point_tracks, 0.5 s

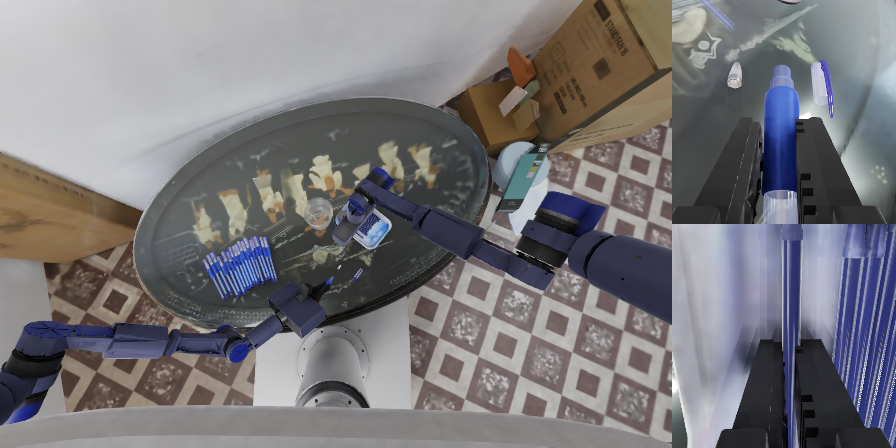R 52 15 939, 0 23 97, 63 -76 18, 3. L -34 185 855, 71 -43 55, 70 40 -59, 9. Base. Head 0 76. Camera 932, 0 -22 -97
0: (354.4, 219.7, 0.822)
1: (349.7, 231.4, 0.937)
2: (354.2, 226.0, 0.941)
10: (291.9, 311.1, 0.788)
11: (327.9, 289.5, 0.846)
12: (321.1, 284.2, 0.864)
base: (0.000, 0.000, 0.000)
head: (-0.001, 1.324)

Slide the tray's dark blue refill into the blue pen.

0: (355.6, 219.8, 0.797)
1: (350.8, 231.4, 0.912)
2: (354.7, 226.5, 0.915)
10: (291.9, 311.1, 0.788)
11: (326.8, 288.7, 0.849)
12: (322.2, 285.1, 0.861)
